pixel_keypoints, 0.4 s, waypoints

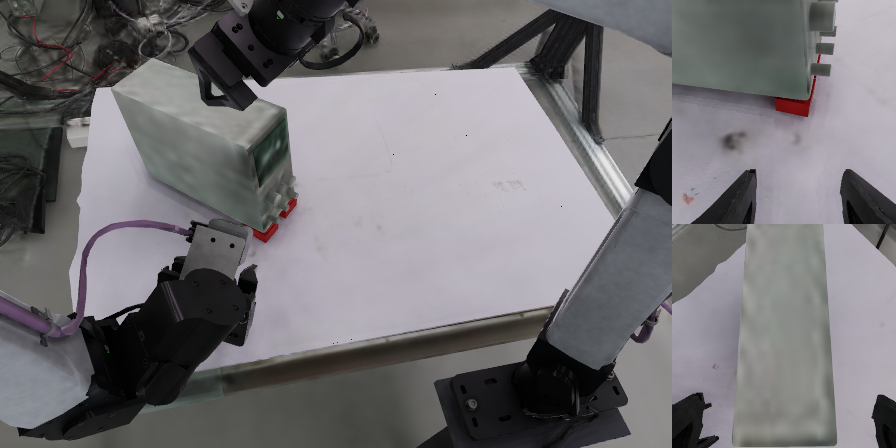R -102 -161 501, -56 21 80, 51 -68 53, 89. L -125 54 573, 18 -41 89, 96 29 -6, 42. Camera 569, 11 -56 -82

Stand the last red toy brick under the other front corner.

done
